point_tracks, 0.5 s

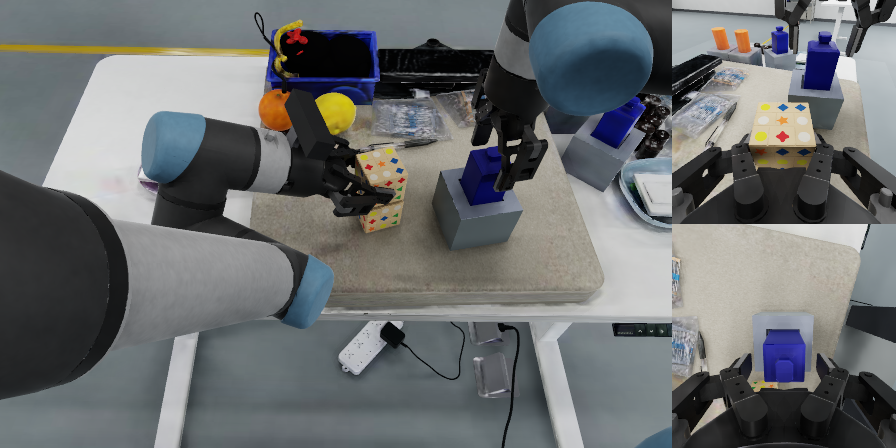R 200 -82 646, -1 58 81, 19 80 -57, 72. L 54 -62 694, 81 7 58, 32 77 -55, 52. Camera 665, 1 -58 -81
0: (520.4, 84.8, 0.548)
1: (478.8, 135.3, 0.672)
2: (505.4, 187.4, 0.619)
10: (300.9, 166.9, 0.625)
11: (385.1, 198.1, 0.674)
12: (365.8, 160.4, 0.714)

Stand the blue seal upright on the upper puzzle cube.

0: (516.1, 96.0, 0.561)
1: (481.4, 154.8, 0.673)
2: (496.2, 183.8, 0.643)
10: (300.9, 167.0, 0.625)
11: (379.5, 187.1, 0.685)
12: (370.9, 170.4, 0.703)
